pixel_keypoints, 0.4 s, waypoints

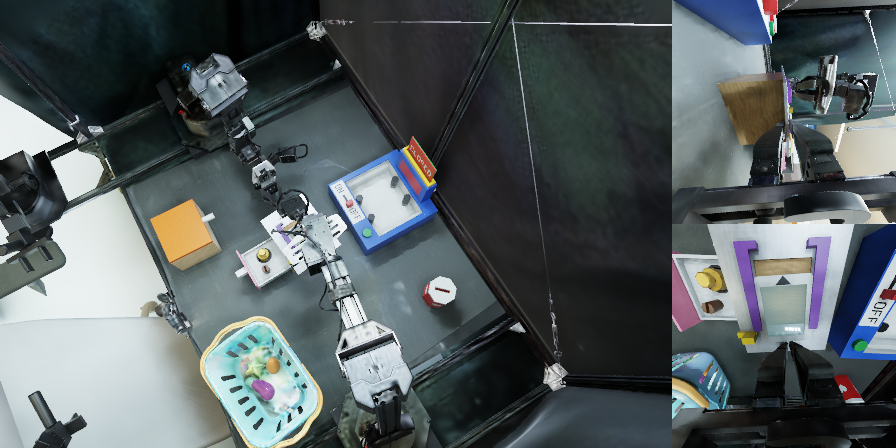R -45 69 1115, -2 28 96, 82 -54 18, 0. L -133 -35 1163, 59 77 -24, 0 -30 -95, 4. Camera 1193, 0 -30 -95

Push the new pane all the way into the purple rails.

R476517500473539501480532501 L423427500448478503449481497
